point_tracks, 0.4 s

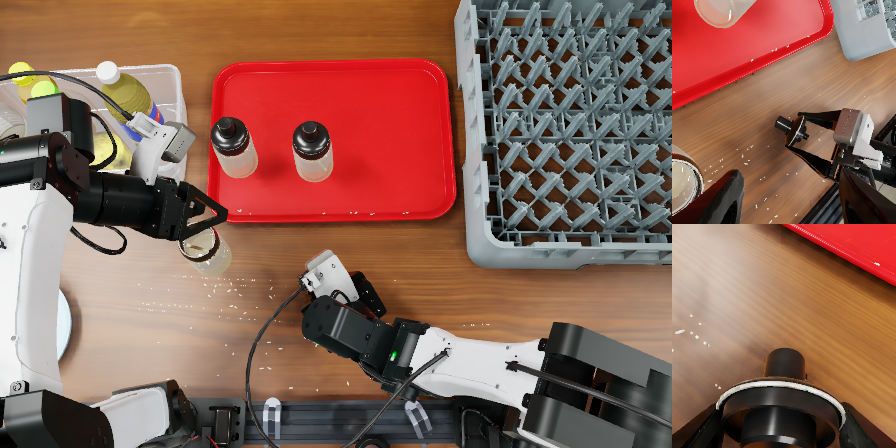R -14 100 865, -37 -33 87, 82 -56 14, 55. L -162 -17 711, 69 7 72, 70 18 -69, 49. Camera 889, -2 -31 -95
0: (358.6, 328.6, 0.761)
1: (306.2, 304.2, 0.859)
2: (346.5, 275.9, 0.870)
10: (113.3, 200.3, 0.625)
11: (221.9, 214.8, 0.688)
12: (192.0, 206.0, 0.735)

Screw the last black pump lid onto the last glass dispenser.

0: (383.5, 324.5, 0.727)
1: (318.1, 294.6, 0.807)
2: (329.0, 273.4, 0.806)
10: (163.9, 161.8, 0.662)
11: (270.3, 164.8, 0.658)
12: (263.2, 174.1, 0.724)
